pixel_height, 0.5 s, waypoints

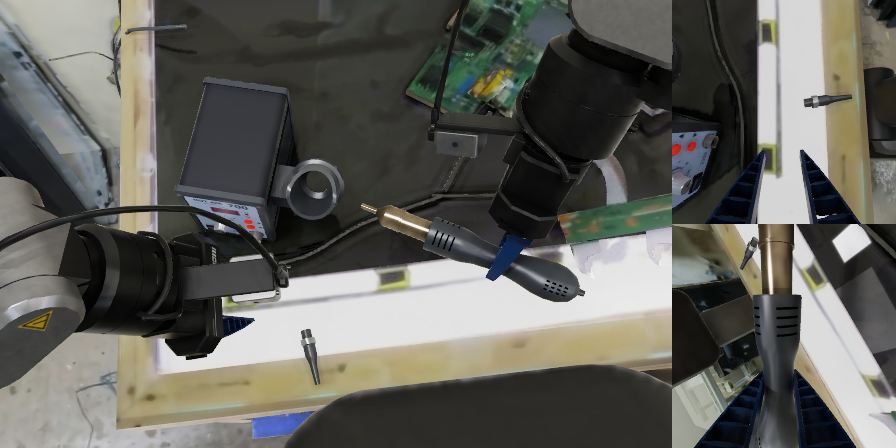R 168 583 154, -22 82 -52, 41 56 72, 26. L -106 653 125, 48 88 9, 12 3 -99, 33. Camera 720, 0 95 32, 100 0 0

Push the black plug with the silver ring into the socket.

R499262137500500500474 L271323063505565530501
